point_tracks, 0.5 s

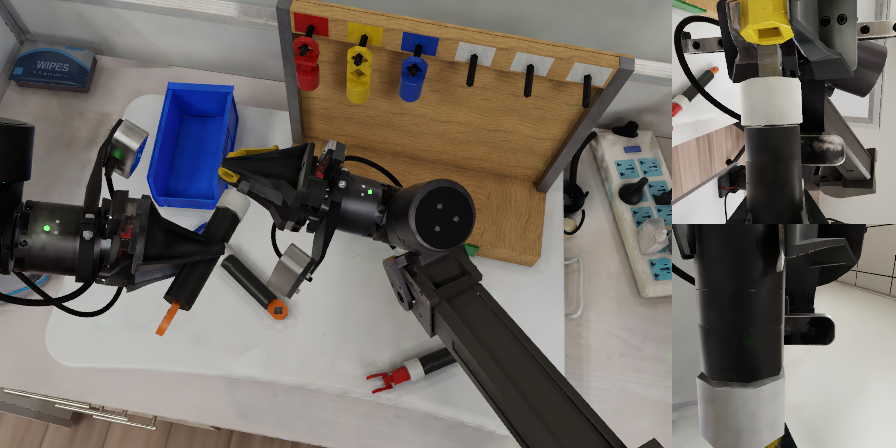R -94 -51 546, -95 -25 -20, 29 -41 -87, 19. L -112 27 508, 91 10 40, 41 -34 -85, 24. Camera 817, 0 -41 -91
0: (355.9, 202.5, 0.570)
1: (231.6, 179.4, 0.563)
2: (237.5, 159.2, 0.529)
10: (53.5, 242.3, 0.461)
11: (212.3, 247.1, 0.490)
12: (201.1, 262.1, 0.527)

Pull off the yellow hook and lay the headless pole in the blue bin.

0: (360.6, 187.6, 0.584)
1: (240.7, 160.2, 0.568)
2: (243.9, 149.4, 0.551)
10: (53.5, 242.3, 0.461)
11: (209.1, 251.5, 0.500)
12: (204.0, 258.2, 0.517)
